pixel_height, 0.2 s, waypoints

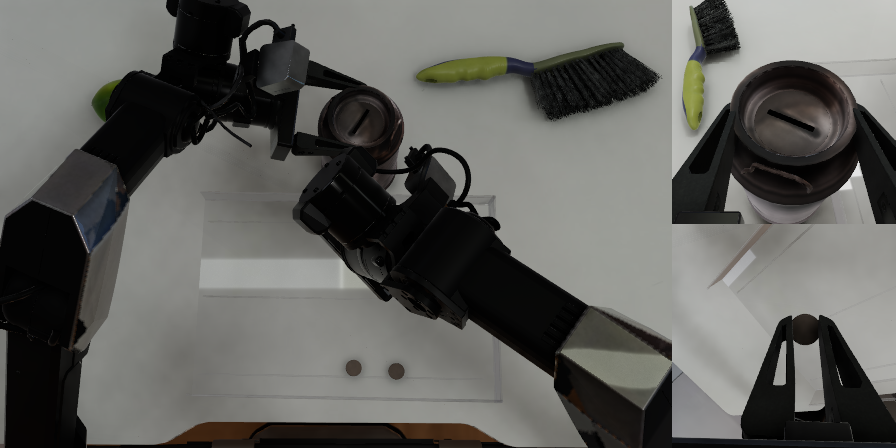R -4 746 176, -31 90 29, 66 43 -62, 18. L 8 724 303, 96 26 -10, -11 0 -99, 67. Camera 876, -1 97 25, 100 1 0

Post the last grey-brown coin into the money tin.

R354213156494514515486 L353118151500500500493
